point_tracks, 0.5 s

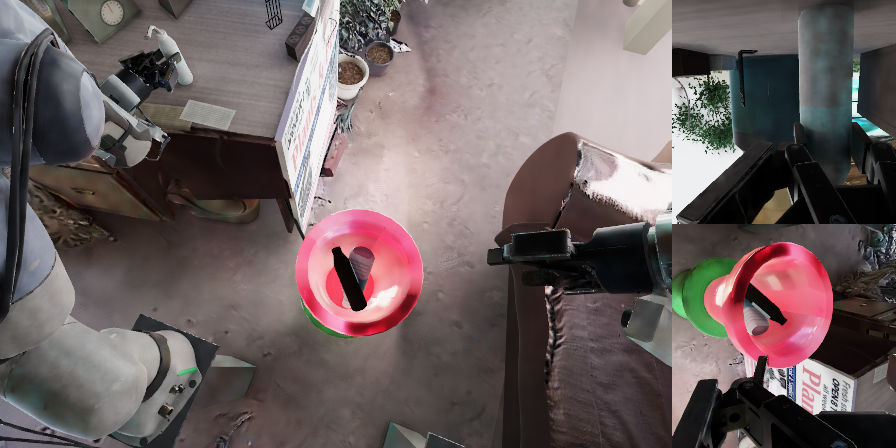R 234 62 512, -62 17 77, -76 -38 -53, 88. L -390 -397 873, 44 -76 47, -89 -42 16, 37. Camera 1041, 0 -36 -93
0: (608.3, 261.0, 0.420)
1: (524.7, 280.7, 0.541)
2: (484.0, 255.5, 0.484)
10: (134.0, 85.1, 0.817)
11: (159.9, 50.8, 0.877)
12: (179.6, 59.2, 0.868)

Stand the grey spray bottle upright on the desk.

0: (608.4, 261.0, 0.420)
1: (524.7, 280.7, 0.541)
2: (484.1, 255.6, 0.484)
10: (134.7, 85.7, 0.819)
11: (153.7, 48.7, 0.883)
12: (187.3, 63.1, 0.868)
